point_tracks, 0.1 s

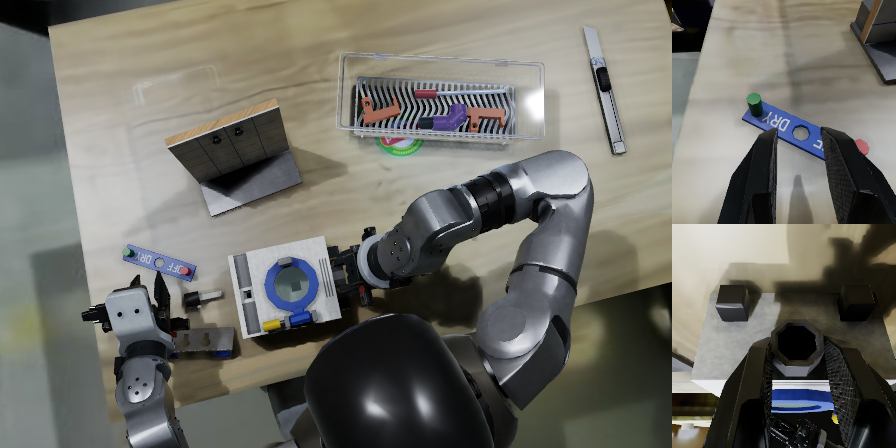R 5 69 883, -49 25 83, 21 96 -16, 26. L -250 72 874, -16 -74 65, 98 -18 4, 23. Camera 931, 0 -17 -99
0: (389.9, 257.0, 0.783)
1: (336.4, 259.0, 0.887)
2: (343.6, 292.2, 0.879)
10: (146.5, 356.6, 0.795)
11: (164.6, 275.2, 0.875)
12: (132.7, 281.1, 0.873)

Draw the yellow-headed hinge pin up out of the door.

0: (389.9, 257.0, 0.783)
1: (338.4, 268.3, 0.885)
2: (341.6, 282.7, 0.881)
10: (143.8, 361.7, 0.789)
11: (172.9, 281.0, 0.870)
12: (140.5, 282.7, 0.869)
